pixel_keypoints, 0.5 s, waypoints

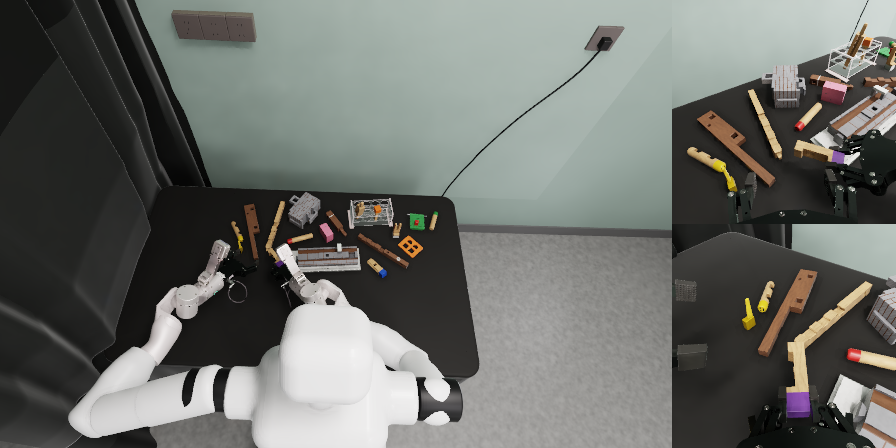R -197 139 1373, -52 -34 78, 81 -49 33, 22. L -296 114 1302, 47 -42 78, 85 46 -27, 71. Camera 1309, 3 -53 -85

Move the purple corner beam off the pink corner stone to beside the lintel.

R450597502433575504438570499 L386580500
